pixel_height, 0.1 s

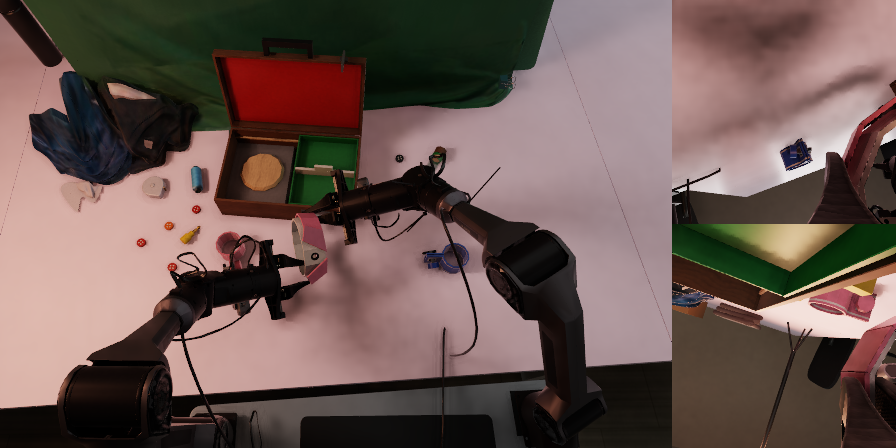R -65 783 378, -92 39 -6, 19 30 -93, 9. L -85 822 273, 71 61 35, -17 -34 92, 31. Camera 903, -2 91 42, 100 2 0

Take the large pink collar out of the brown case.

R312214120501502499494 L304274088499501496501
